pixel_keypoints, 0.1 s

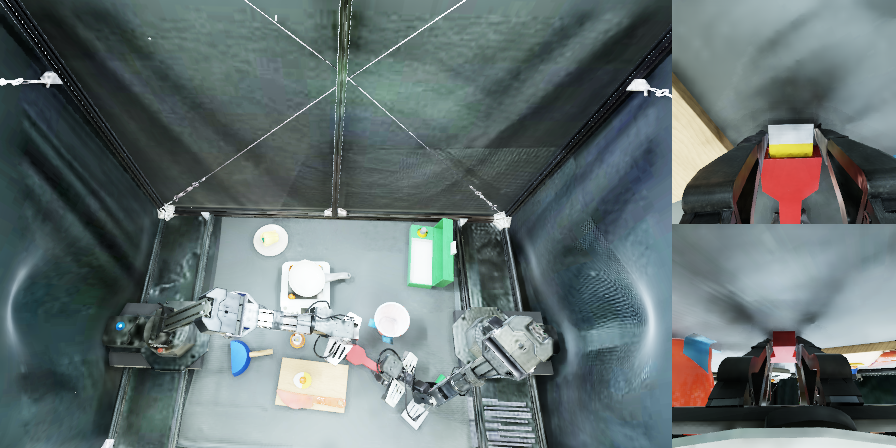R 121 431 1184, -65 -6 76, -53 75 -39, 22. L 22 372 1205, -5 44 90, 50 -76 40, 35. Camera 1263, 3 -43 -90

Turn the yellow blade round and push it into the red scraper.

R571736500541710496539719504 L511673498511680492507689504
